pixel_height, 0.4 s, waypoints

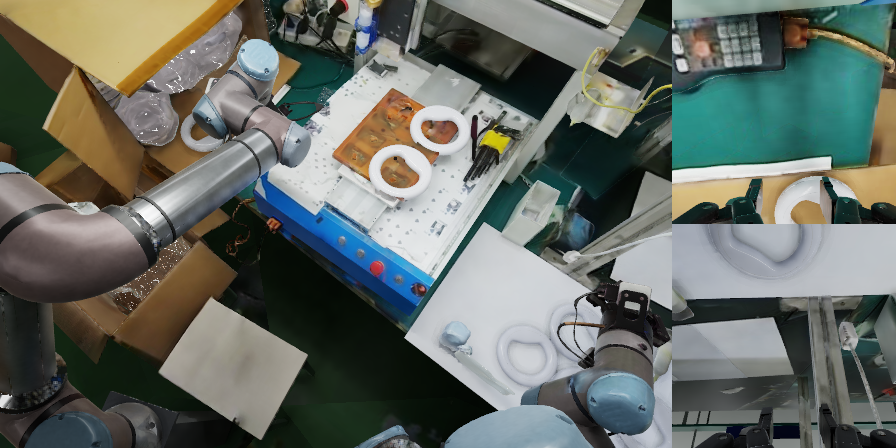R 563 779 201, 56 50 66, -77 1 64, 40. L -229 860 664, -28 93 24, -66 -1 -75, 49. Camera 994, 0 91 41, 100 0 0

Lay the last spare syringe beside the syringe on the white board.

R594219334514505487499 L247124134500500500499
